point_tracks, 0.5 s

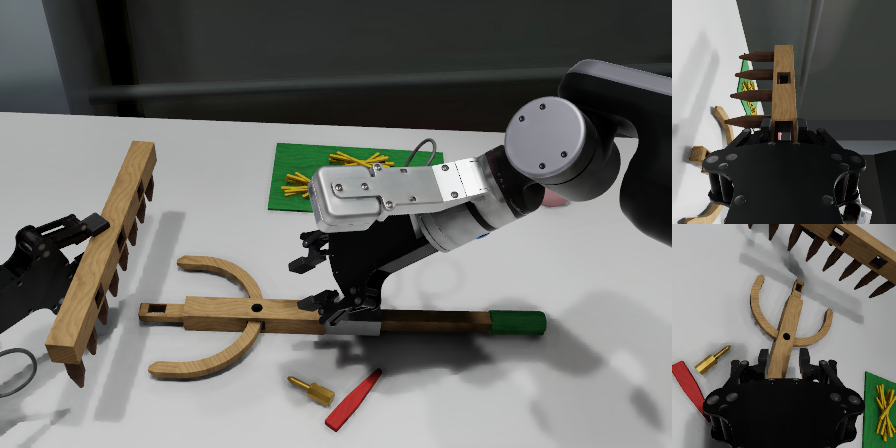R -25 54 657, -76 42 49, -22 -89 41, 30. L -214 13 645, 63 -52 58, 6 -71 -70, 24. Camera 577, 5 -71 -71
0: (417.1, 228.7, 0.598)
1: (314.8, 309.0, 0.647)
2: (303.5, 258.4, 0.667)
10: (-27.8, 318.0, 0.576)
11: (91.8, 221.1, 0.630)
12: (100.4, 255.3, 0.661)

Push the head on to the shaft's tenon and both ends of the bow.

0: (403.0, 226.2, 0.614)
1: (301.8, 308.1, 0.655)
2: (302.5, 265.4, 0.689)
10: (-27.6, 318.3, 0.576)
11: (94.4, 230.9, 0.638)
12: (98.3, 246.5, 0.652)
